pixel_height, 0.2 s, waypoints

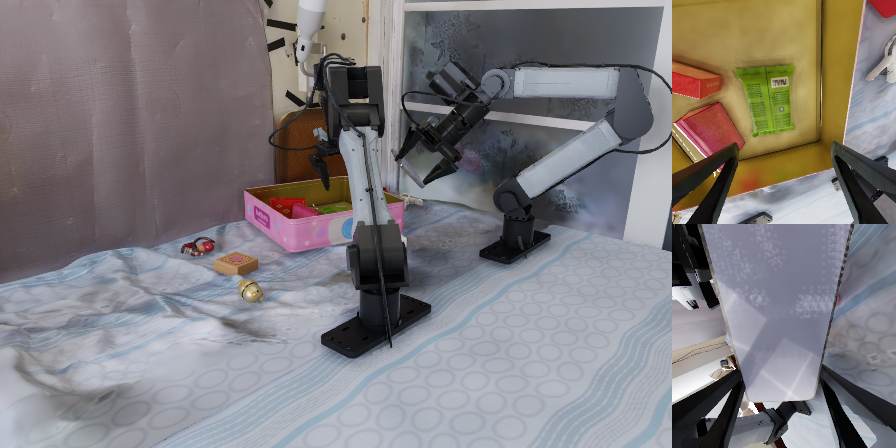R 162 287 1172, -69 72 -3, 72 69 1, 76. L 23 335 1266, 14 99 7, 92 -15 37, 98. Camera 455, 0 33 94, 100 0 0

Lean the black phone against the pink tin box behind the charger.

R413168168501499499459 L356159170515512476495
